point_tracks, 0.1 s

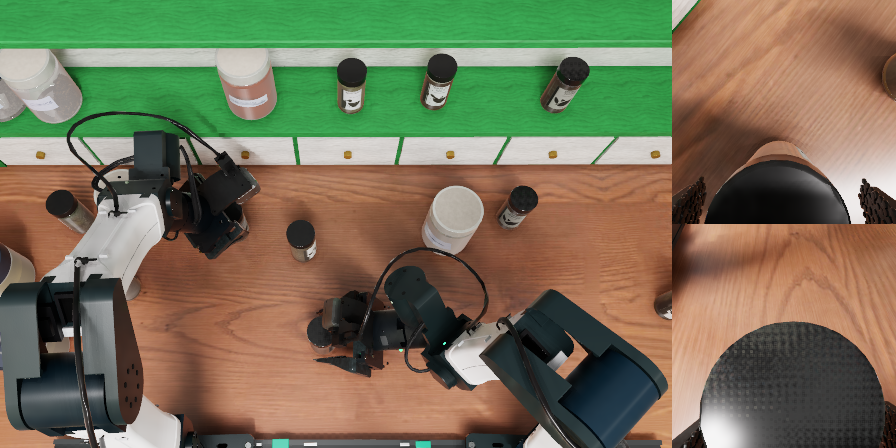R -20 170 854, -89 15 44, 3 -93 37, 71. L -169 -10 901, 40 5 92, 60 74 -30, 72. Camera 906, 0 -36 -93
0: (396.9, 331.1, 0.801)
1: (321.9, 366.8, 0.837)
2: (324.3, 306.6, 0.871)
10: (181.6, 213.0, 0.791)
11: (246.2, 239.6, 0.887)
12: (214.9, 197.2, 0.914)

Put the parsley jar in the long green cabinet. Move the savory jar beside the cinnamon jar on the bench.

0: (396.1, 330.0, 0.800)
1: (320.8, 365.7, 0.835)
2: (323.3, 304.7, 0.869)
10: (181.4, 213.1, 0.791)
11: (245.7, 239.7, 0.888)
12: (214.2, 197.4, 0.915)
